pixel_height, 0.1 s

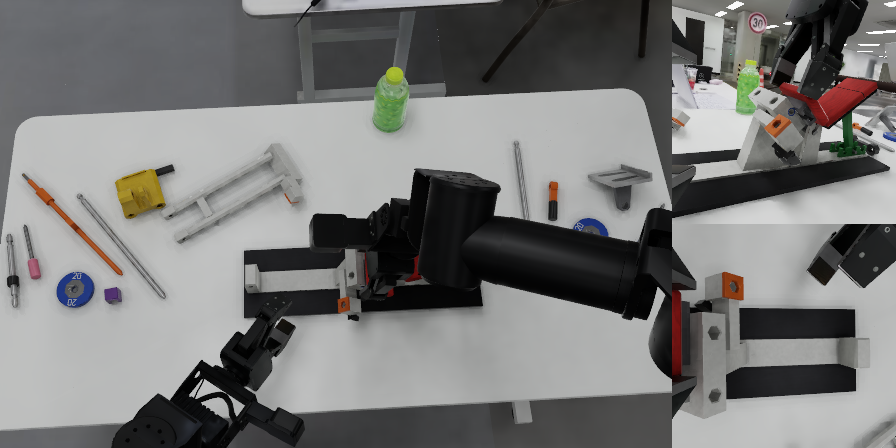R 49 980 310, -27 96 -1, -4 0 100, 64. L -77 1004 251, 55 20 81, 2 97 -25, 75. Camera 1107, 0 93 37, 100 0 0

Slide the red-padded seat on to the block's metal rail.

R367266128501500500459 L286312103500500500501
